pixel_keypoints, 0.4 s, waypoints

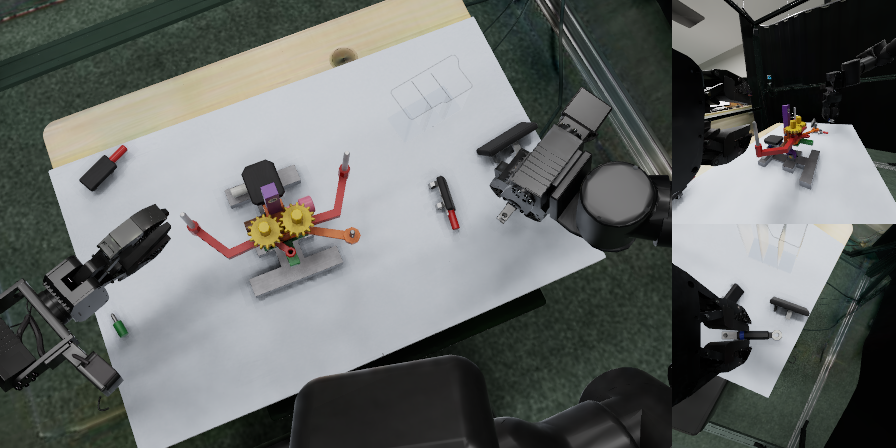R 283 -39 1027, 13 12 98, 77 61 -18, 17. L -231 -2 875, 69 -62 37, -18 35 92, 41. Camera 1046, 1 -28 -96

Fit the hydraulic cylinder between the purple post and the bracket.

R660422424633446431646450437 L291499396376438407380409395
